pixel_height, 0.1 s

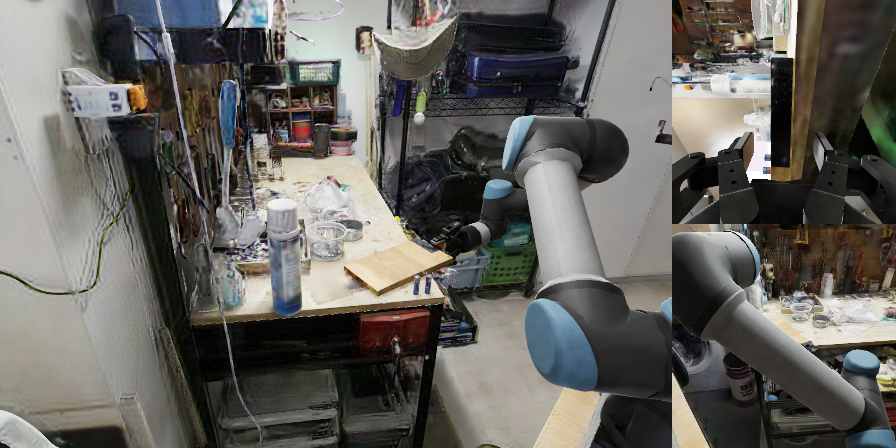R 276 551 949, -84 -1 -55, -1 100 0, 53. Camera 560, -1 44 90, 100 1 0

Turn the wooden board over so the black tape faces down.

R434250012501500500499
